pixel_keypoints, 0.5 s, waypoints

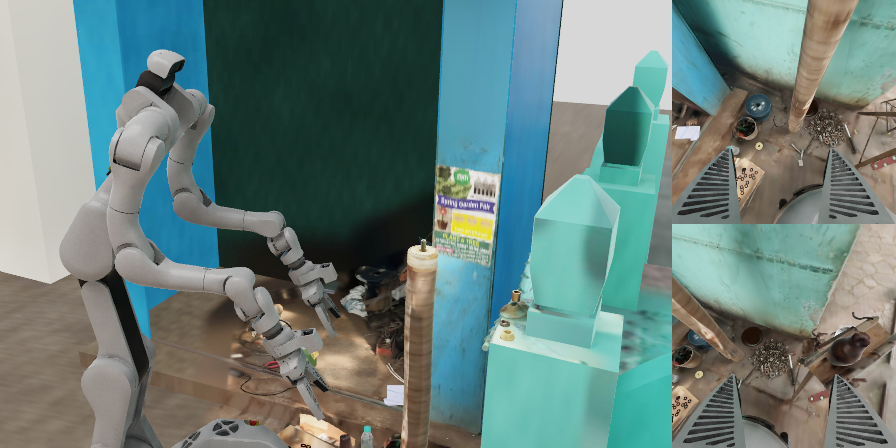R -37 480 1903, 51 82 26, -8 34 -94, 119. L -2 333 2333, 49 83 25, -11 35 -93, 119. Base. Camera 1885, 0 -94 -34

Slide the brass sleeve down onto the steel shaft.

R463714500 L481606500 B524503501
